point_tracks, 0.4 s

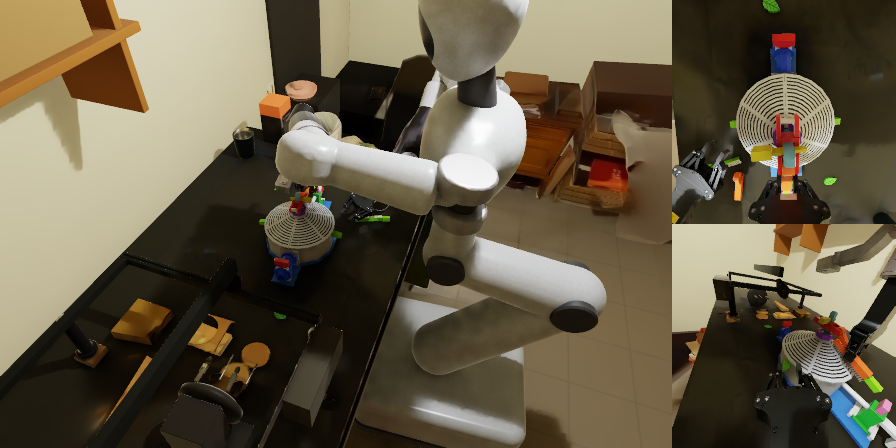R 37 -28 1288, -73 58 -35, -68 -62 40, 25. L -88 -93 1318, 2 68 73, -96 -18 19, 19. Camera 976, 0 -72 -69
0: (377.2, 191.7, 1.330)
1: (353.8, 219.1, 1.279)
2: (343.2, 209.7, 1.297)
10: (303.9, 161.4, 1.230)
11: (300.6, 191.8, 1.322)
12: (312.9, 194.0, 1.314)

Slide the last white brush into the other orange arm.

0: (377.3, 191.7, 1.330)
1: (353.8, 219.1, 1.279)
2: (343.2, 209.7, 1.297)
10: (304.2, 161.4, 1.229)
11: (299.1, 191.3, 1.322)
12: (314.9, 194.1, 1.312)
